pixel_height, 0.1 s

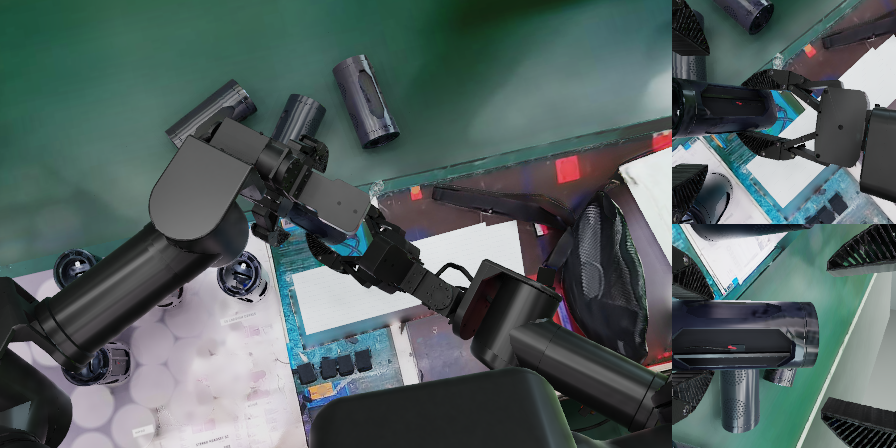R -16 1125 212, -69 46 55, 55 -16 82, 59. L -49 1020 219, 17 99 0, -47 8 -88, 93. Camera 1206, 0 98 18, 100 0 0

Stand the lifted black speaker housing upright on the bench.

R324217084501500501471 L300200186500500500501
